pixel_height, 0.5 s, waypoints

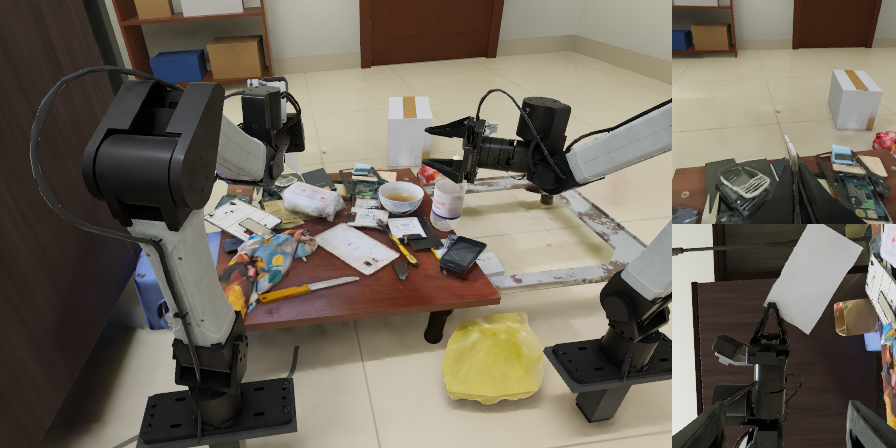R 178 299 744, -93 2 37, 1 100 -2, 59. L -107 280 816, 4 7 100, 99 -9 -4, 3. Camera 548, 0 53 85, 100 0 0

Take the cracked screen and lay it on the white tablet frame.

R417144250500500500501 L291128268457543397497
